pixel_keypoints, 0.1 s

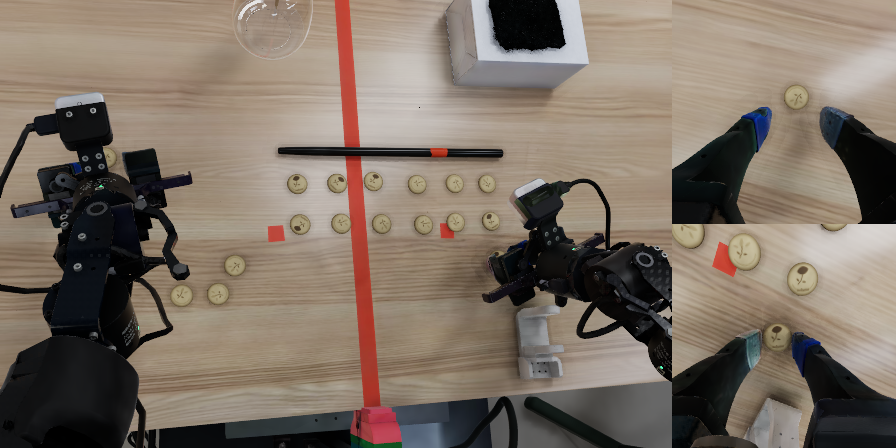R 206 43 760, -35 -6 94, 87 -40 30, 24. L -253 -63 662, -34 -40 85, 94 -21 27, 42. Camera 701, 23 -21 -95

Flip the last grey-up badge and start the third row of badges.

R732569501653558502675541499 L272474501302403501240419499
